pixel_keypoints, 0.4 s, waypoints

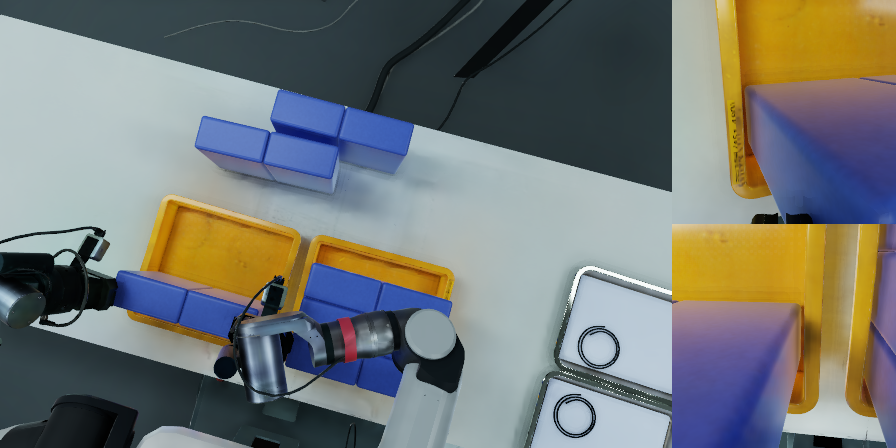R -150 215 1042, -14 4 99, 95 29 12, 0. L -458 128 1055, 31 7 95, 91 26 -32, 0. Camera 1269, -1 -8 -100

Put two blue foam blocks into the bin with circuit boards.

R421698515416676513425680513 L234621517285618514277614515
